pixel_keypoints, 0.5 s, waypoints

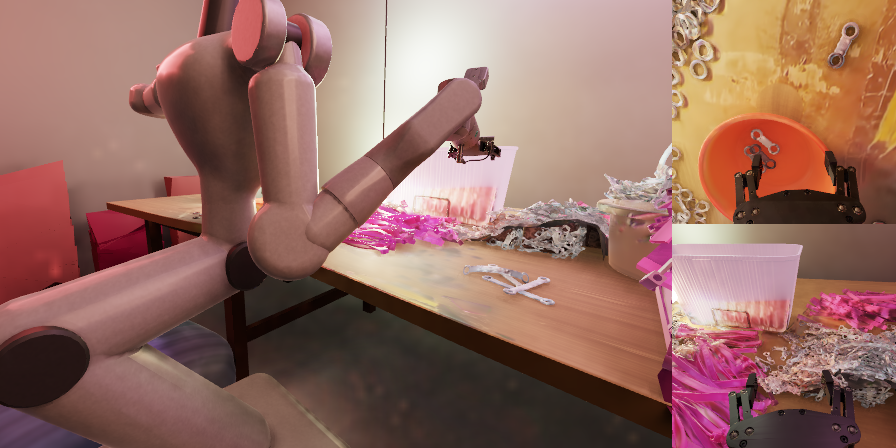R 321 -160 778, 49 10 87, 86 9 -50, 70. L -229 -115 1262, 17 95 24, -59 30 -75, 70. Camera 244, 0 -98 -20

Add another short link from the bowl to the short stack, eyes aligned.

L428408528435458524437449544
